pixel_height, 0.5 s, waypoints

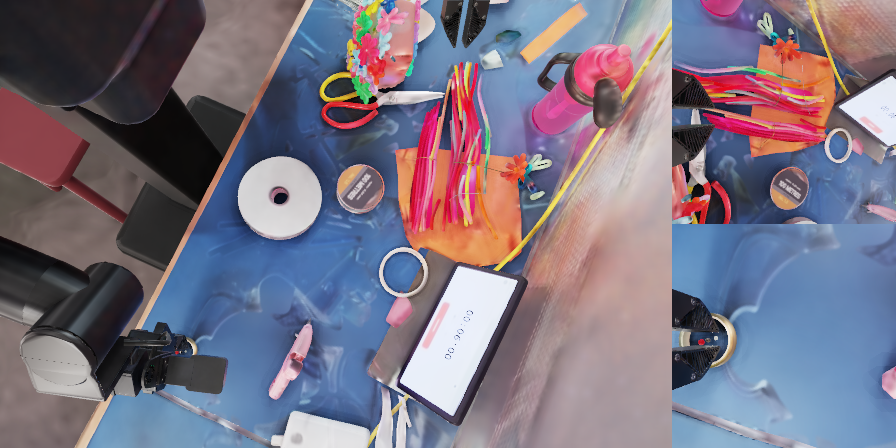R -272 855 -68, 0 100 0, -14 0 -99, 12. L 195 690 426, 1 82 -57, -100 0 -1, 14. Camera 875, 0 98 18, 100 0 0

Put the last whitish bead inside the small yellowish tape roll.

R171358053500500498501 L460036185500500500501
